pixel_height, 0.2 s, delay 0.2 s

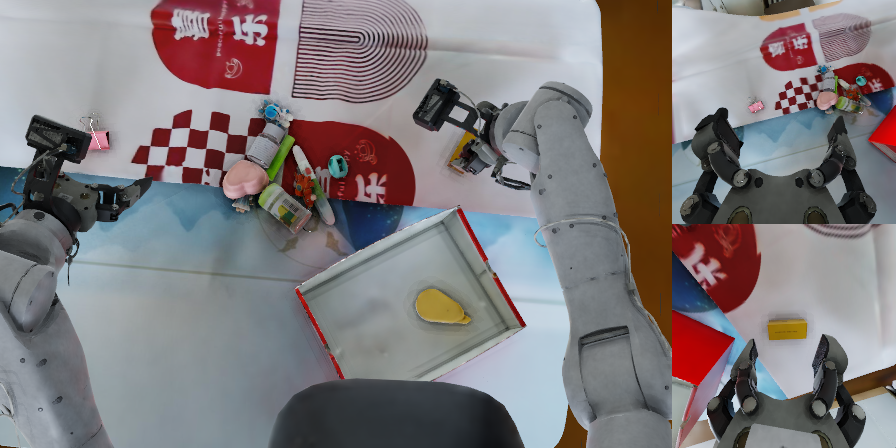R 206 1213 363, -24 95 21, 53 -6 85, 82. L -308 1063 289, 25 61 75, 94 2 -33, 121. Camera 1287, 0 98 19, 100 0 0

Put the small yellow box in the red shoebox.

R470143061500496499501
